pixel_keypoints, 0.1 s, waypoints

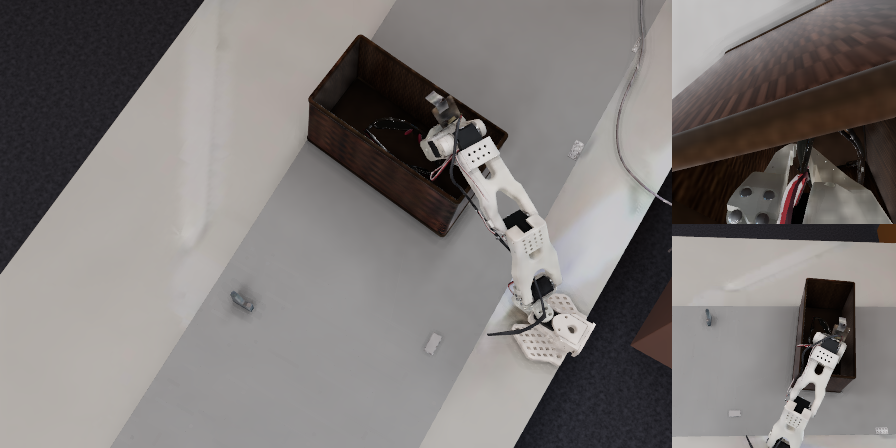R 155 -126 1444, -16 -3 99, -86 50 -12, 4. Camera 1437, 0 -28 -96

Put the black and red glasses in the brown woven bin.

R626378514607377512597387513
